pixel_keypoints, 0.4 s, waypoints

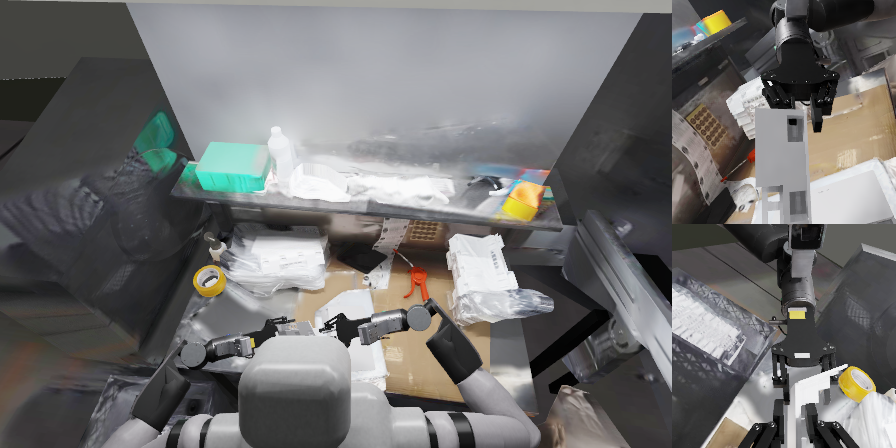R -36 293 949, -96 22 17, -19 -96 20, 16. L -126 302 1016, 90 -12 41, 21 96 -18, 43. Camera 1542, -3 -63 -78

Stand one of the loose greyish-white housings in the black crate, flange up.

R543648494501673493497648495 L414674500457664504455653496
